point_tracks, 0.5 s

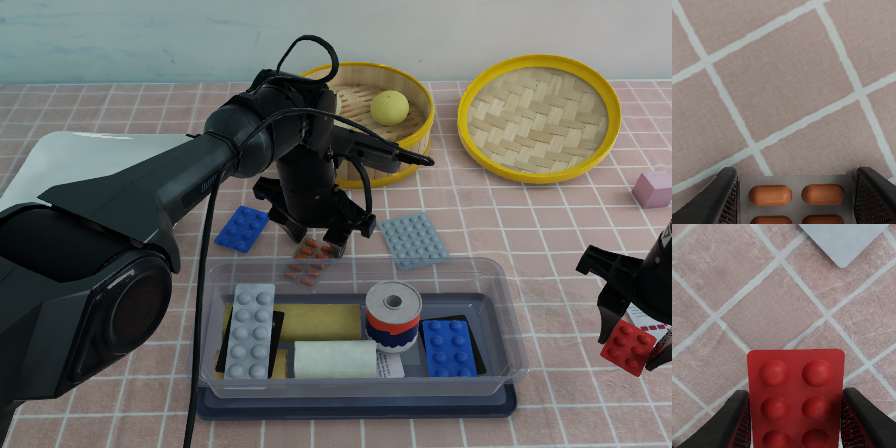R 281 112 534, -1 69 73, 78 46 -43, 37. L -19 19 687, 8 56 83, 89 33 -31, 47. Camera 526, 0 -69 -73
0: (691.2, 260.5, 0.447)
1: (603.1, 325.8, 0.546)
2: (663.3, 358.4, 0.521)
10: (307.9, 178.3, 0.588)
11: (344.8, 249.1, 0.676)
12: (296.1, 230.3, 0.697)

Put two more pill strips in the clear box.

0: (691.2, 260.5, 0.446)
1: (622.0, 336.0, 0.538)
2: (643.2, 347.5, 0.529)
10: (301.8, 152.8, 0.550)
11: (327.3, 220.2, 0.649)
12: (310.4, 213.8, 0.656)
